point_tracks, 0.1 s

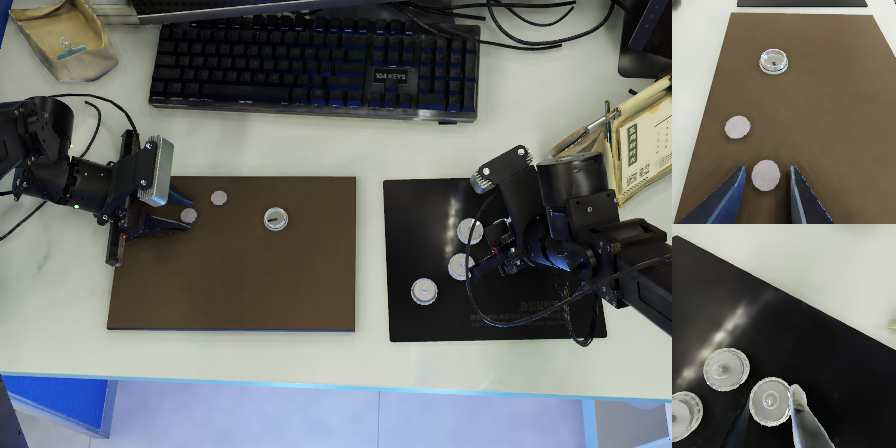R 206 7 896, -23 -9 97, 87 -47 17, 29. L -192 -13 920, 82 24 52, -2 92 -40, 32. Camera 861, -3 -39 -92
0: (559.6, 240.7, 0.780)
1: (490.5, 239.6, 0.892)
2: (524.4, 220.6, 0.900)
10: (83.4, 187.2, 0.857)
11: (178.1, 232.8, 0.910)
12: (182.2, 194.4, 0.930)

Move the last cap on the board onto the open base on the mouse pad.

0: (562.1, 244.0, 0.779)
1: (496.0, 239.5, 0.892)
2: (522.6, 224.8, 0.898)
10: (83.6, 187.6, 0.858)
11: (177.5, 234.0, 0.911)
12: (181.8, 195.3, 0.932)
